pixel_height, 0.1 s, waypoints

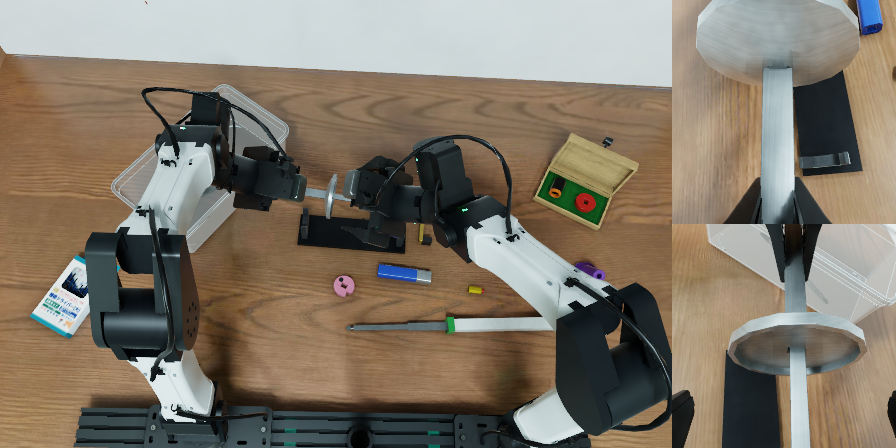R 42 760 379, -76 56 33, 17 -31 93, 92. L -66 778 409, 68 72 14, -16 33 -93, 14. Camera 933, 1 91 41, 100 -2 0

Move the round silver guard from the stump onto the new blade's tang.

R351196189503499503501 L290189156500500499486
